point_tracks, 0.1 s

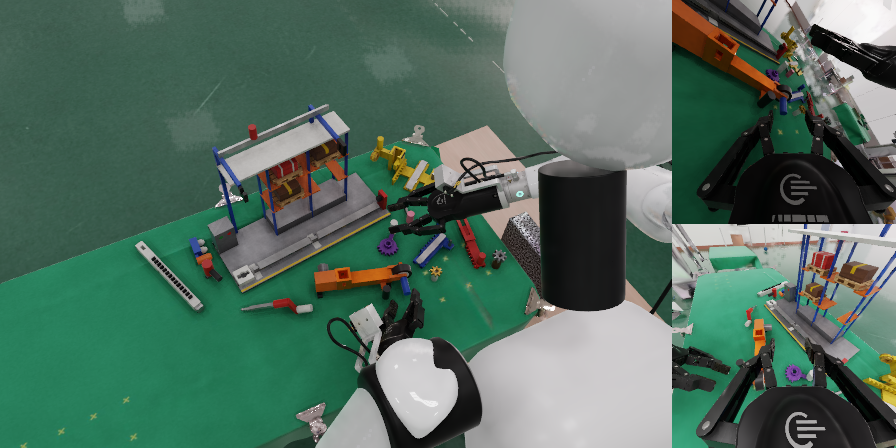R 125 -12 1282, -90 23 37, 1 -84 54, 52. L 149 163 1267, 24 -55 80, 71 -46 -53, 57. Camera 1196, 0 -57 -82
0: (446.2, 205.3, 1.237)
1: (394.0, 232.7, 1.262)
2: (392.4, 205.1, 1.302)
10: (395.8, 338.2, 1.171)
11: (418.6, 292.1, 1.247)
12: (391.4, 306.1, 1.288)

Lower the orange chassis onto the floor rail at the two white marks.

0: (446.2, 205.2, 1.237)
1: (393.9, 232.7, 1.262)
2: (392.4, 205.0, 1.302)
10: (392.8, 345.2, 1.140)
11: (424.3, 297.0, 1.213)
12: (377.7, 315.5, 1.266)
